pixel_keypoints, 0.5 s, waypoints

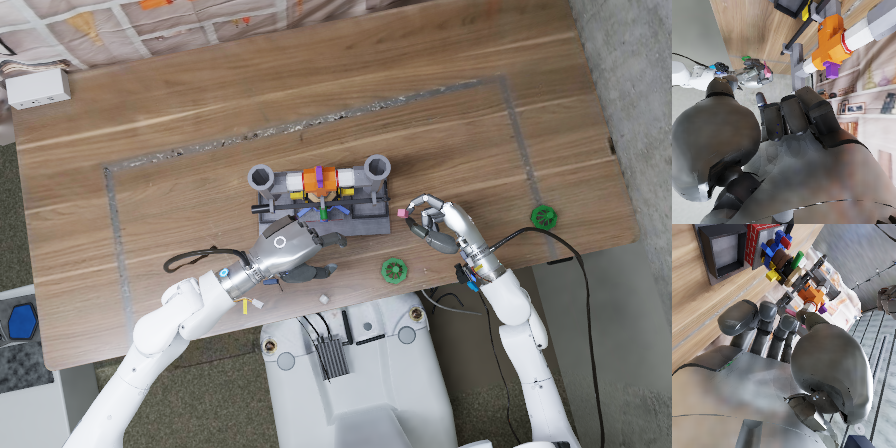R 146 -18 1185, -97 -10 22, -16 95 -27, 0, tips -37 -156 230, -41 -164 232, -11 -127 172, 11 -127 167, 23 -134 139. L 0 58 1066, 52 4 85, 38 -91 -18, 33, tips -73 143 220, -73 187 221, -32 148 127, -13 151 125, 2 166 111. Camera 1384, 0 -16 -99

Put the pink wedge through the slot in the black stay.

R617517513560496485560510485t500500500i500501500 L494576506530537504513570516t500501500i500500500r500500500
